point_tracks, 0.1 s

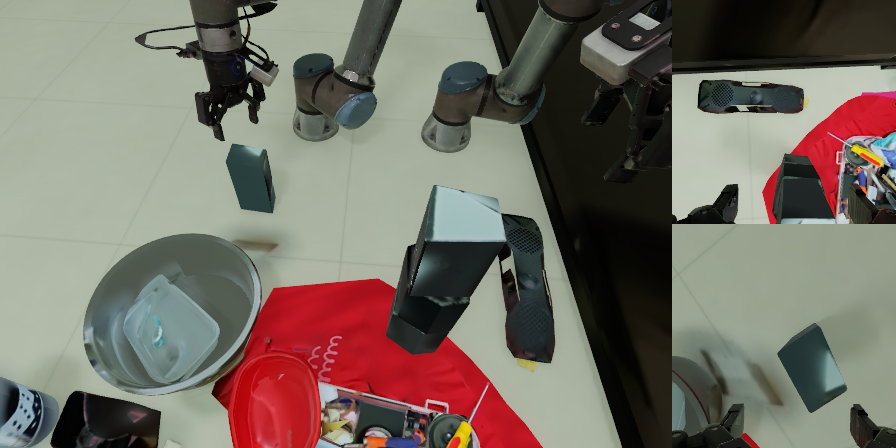R -209 -199 790, -1 72 70, 64 -53 55, 88. L 293 -80 407, 0 60 80, -15 79 -59, 88. Camera 781, 0 -59 -80
0: (227.3, 75.1, 0.706)
1: (217.6, 141.2, 0.760)
2: (257.3, 121.6, 0.820)
10: (683.5, 43.7, 0.311)
11: (615.9, 187.0, 0.375)
12: (589.3, 120.6, 0.439)

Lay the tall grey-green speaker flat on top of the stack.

0: (231.2, 96.8, 0.744)
1: (230.7, 159.0, 0.805)
2: (254.0, 130.4, 0.869)
10: (683.6, 43.2, 0.311)
11: (616.0, 186.7, 0.375)
12: (589.4, 120.4, 0.439)
